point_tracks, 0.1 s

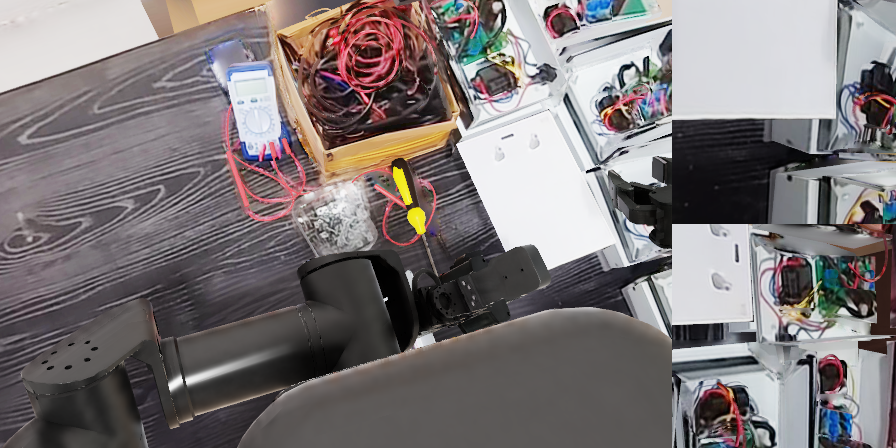R 352 -56 753, -19 -44 88, 96 -28 7, 49. L 237 79 856, 71 -10 70, 36 90 -24, 2. Camera 939, 0 -24 -97
0: (708.5, 220.6, 0.648)
1: (609.5, 184.3, 0.751)
2: (664.3, 168.0, 0.755)
10: (462.4, 300.1, 0.772)
11: (517.7, 291.2, 0.853)
12: (510.5, 275.8, 0.859)

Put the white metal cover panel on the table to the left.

0: (708.5, 220.6, 0.648)
1: (608.9, 184.5, 0.751)
2: (664.8, 167.9, 0.755)
10: (463.9, 298.2, 0.770)
11: (519.4, 287.9, 0.850)
12: (512.9, 273.9, 0.855)
